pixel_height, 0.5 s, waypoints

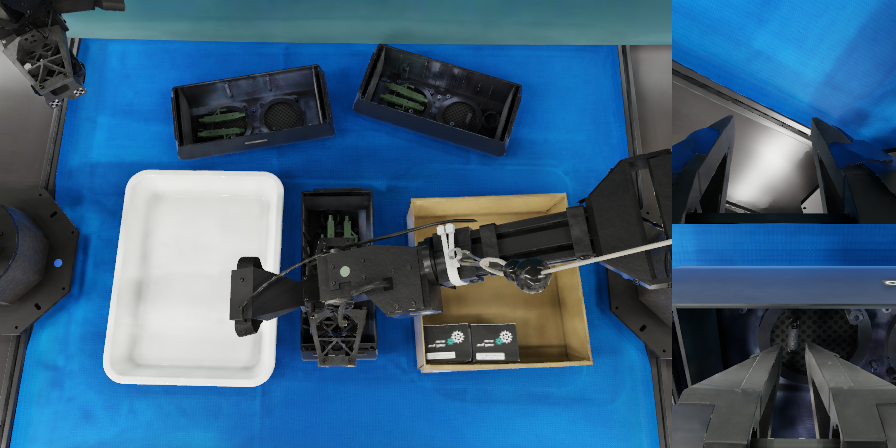R -13 785 115, -2 100 0, -1 0 100, 11. L -366 686 406, 0 100 -1, 49 -1 -87, 40. Camera 823, -2 96 29, 100 2 0

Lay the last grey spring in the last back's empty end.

R340311029500501498499 L068079138500500500500
